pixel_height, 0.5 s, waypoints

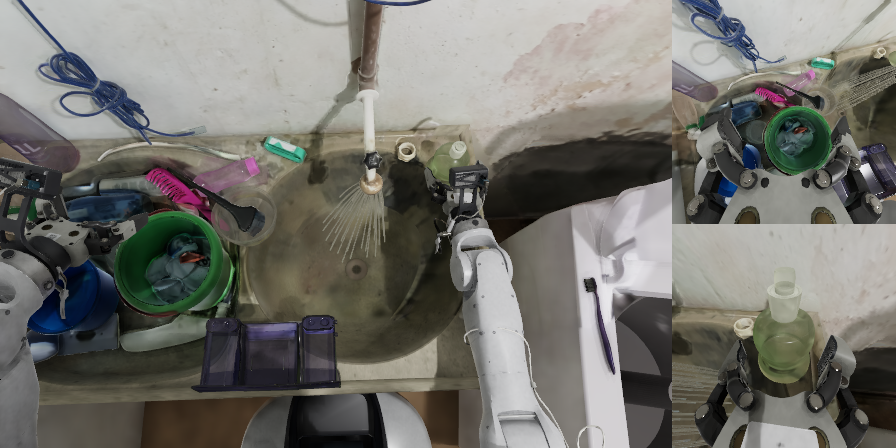R 256 804 384, -12 15 98, 99 0 12, 106. L -352 575 207, 19 59 79, 98 -2 -22, 121. Camera 854, 0 96 30, 100 0 0

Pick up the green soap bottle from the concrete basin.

R449161050500500501433
